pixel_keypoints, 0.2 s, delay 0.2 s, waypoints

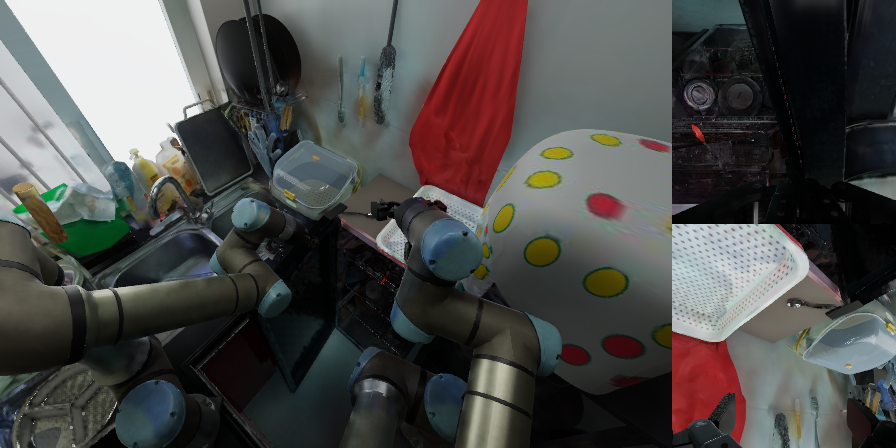R 149 -51 691, -3 -29 96, -100 3 -2, 88. L -70 50 928, 40 23 89, -72 -51 46, 0. Camera 1104, 0 -66 -75

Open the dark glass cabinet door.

L456512502475522499477526504
